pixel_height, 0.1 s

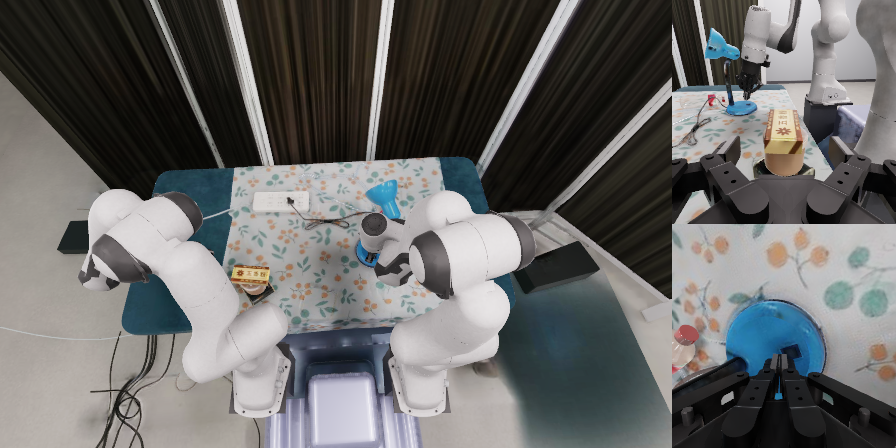R 134 1162 567, 10 97 23, -39 25 -89, 1. L -409 1042 453, 98 18 -8, -8 0 -100, 85. Camera 1229, 0 86 50, 100 0 0

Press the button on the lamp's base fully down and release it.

R375251068500500500499 L208266188500500500501
